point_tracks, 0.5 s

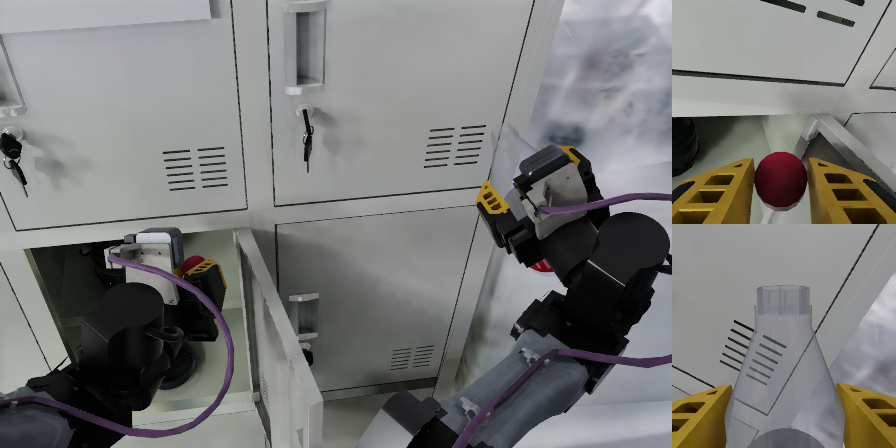R 194 -53 800, -37 -74 56, 86 -50 -9, 61. L -165 51 876, 21 -59 78, 96 -2 -27, 30. Camera 1112, 3 -67 -74
0: (582.3, 260.9, 0.733)
1: (485.9, 193.1, 0.804)
2: (553.6, 154.2, 0.796)
10: (152.1, 341.6, 0.783)
11: (213.0, 267.9, 0.869)
12: (173.7, 268.0, 0.883)

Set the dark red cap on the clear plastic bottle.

0: (520.4, 289.3, 0.742)
1: (422.7, 235.5, 0.808)
2: (448.4, 207.6, 0.809)
10: (153.7, 342.6, 0.721)
11: (222.0, 256.7, 0.794)
12: (207.0, 256.2, 0.804)
